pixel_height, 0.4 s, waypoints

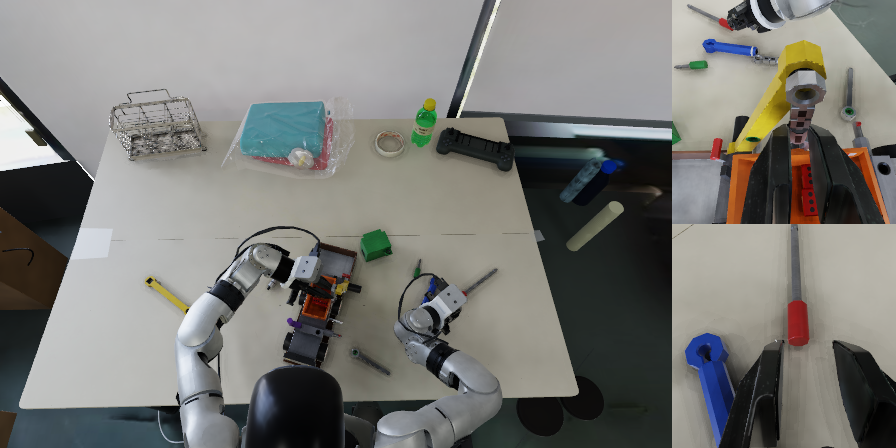R 281 966 316, 70 54 48, 57 -1 -82, 29. L -7 873 309, 83 49 -26, -30 1 -95, 11. Camera 995, 1 88 48, 100 -1 0

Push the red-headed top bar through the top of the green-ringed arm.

R460296012502498499501 L330293123500500500489
